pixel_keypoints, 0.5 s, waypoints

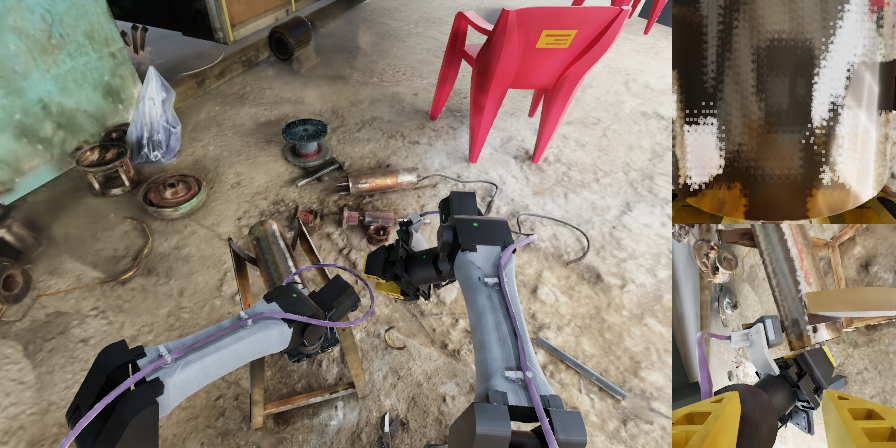R 68 98 641, -74 27 62, 64 57 52, 40. L -56 246 736, -5 42 91, 93 -31 20, 29. Camera 1124, -3 -70 -71

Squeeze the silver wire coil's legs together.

R598561500527566499548593502 L471664501490665504456687498
